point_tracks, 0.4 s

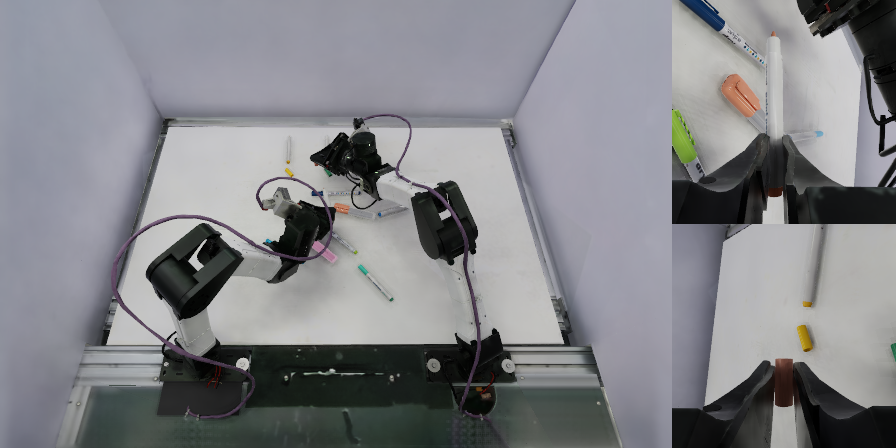R -50 -189 1099, -66 -44 61, 54 29 79, 11. L -20 -33 1018, 23 -63 74, 51 -57 -65, 11. Camera 954, 1 -50 -87
0: (347.2, 172.4, 1.026)
1: (315.2, 155.0, 1.087)
2: (321.5, 159.6, 1.111)
10: (316.1, 241.8, 0.929)
11: (331.5, 207.9, 1.008)
12: (325.6, 214.9, 1.028)

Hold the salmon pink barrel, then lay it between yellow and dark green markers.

0: (339.9, 168.9, 1.021)
1: (311.4, 157.5, 1.100)
2: (317.0, 158.2, 1.113)
10: (299.2, 223.9, 0.930)
11: (313.2, 196.8, 1.022)
12: (307.5, 200.2, 1.032)
